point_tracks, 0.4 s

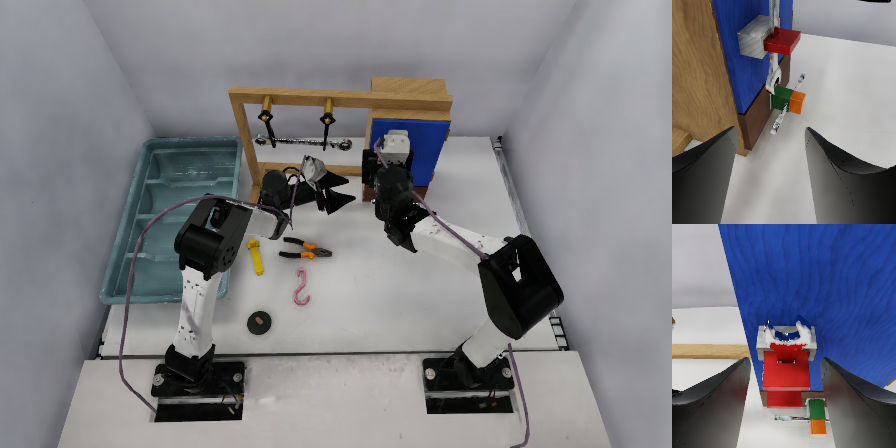R 116 -155 927, 3 -80 60, 100 2 -3, 58. L 30 -92 1003, 95 -29 10, 30 80 -52, 56. Camera 942, 1 -53 -85
0: (386.2, 197.8, 0.856)
1: (367.9, 159.8, 0.928)
2: (400.0, 160.3, 0.926)
10: (303.3, 202.0, 0.991)
11: (351.9, 200.1, 0.983)
12: (342.8, 178.1, 1.023)

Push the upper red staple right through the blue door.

0: (387.2, 197.9, 0.848)
1: (368.5, 159.4, 0.920)
2: (401.2, 160.3, 0.919)
10: (303.3, 202.1, 0.992)
11: (352.0, 200.3, 0.983)
12: (342.7, 178.0, 1.023)
